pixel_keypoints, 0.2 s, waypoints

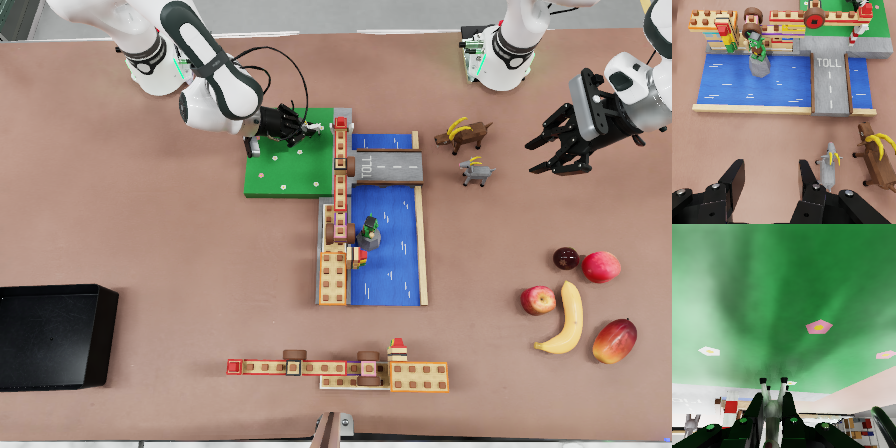R -76 -267 1131, 76 -2 65, -30 -90 32, 18. L 394 -132 796, -46 29 84, -1 -94 33, 49. Camera 1047, -2 -33 -94

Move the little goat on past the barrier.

R441338503476346508474339503 L757357500694380499700423501
